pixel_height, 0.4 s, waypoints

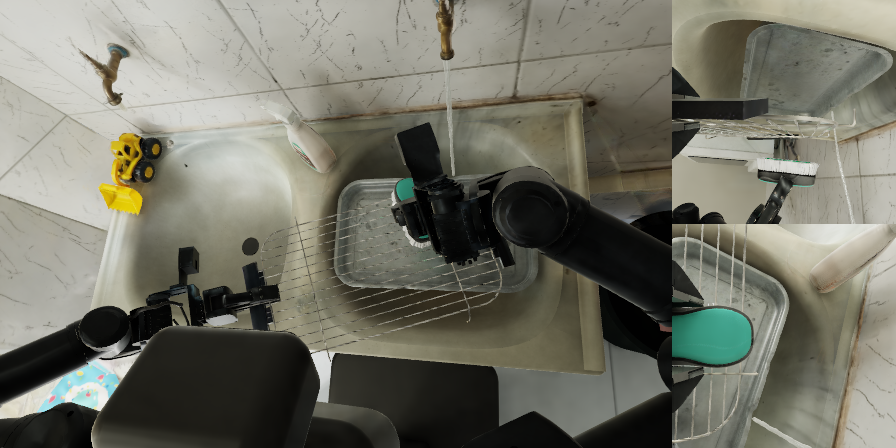R -67 688 242, -29 86 42, 94 17 30, 46. L -352 726 103, 91 34 23, 32 -94 10, 14. Camera 867, -28 91 29, 96 29 0

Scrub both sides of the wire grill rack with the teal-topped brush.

R402215184499498497455 L294278139501511501486
